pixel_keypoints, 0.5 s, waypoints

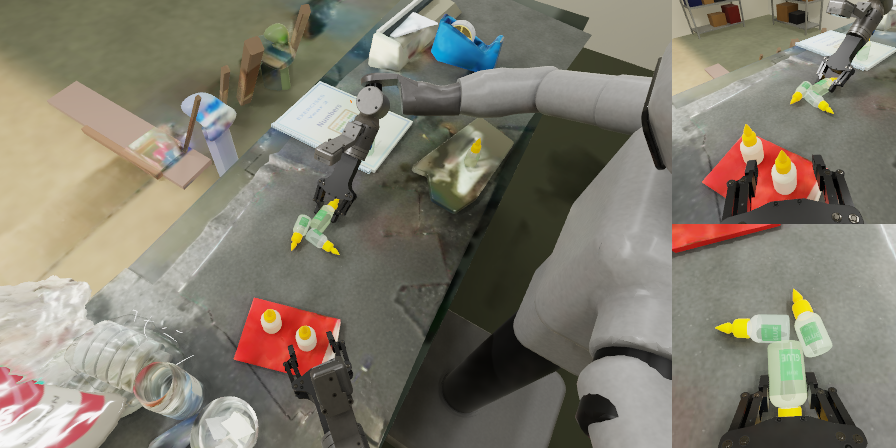R -21 -24 892, -40 89 22, -85 -45 28, 36. L -38 192 625, -32 -59 74, 94 -28 18, 56. Camera 761, 0 -54 -84

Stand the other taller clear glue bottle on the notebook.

R513367443501450473485439462 L501791500501669501452696500
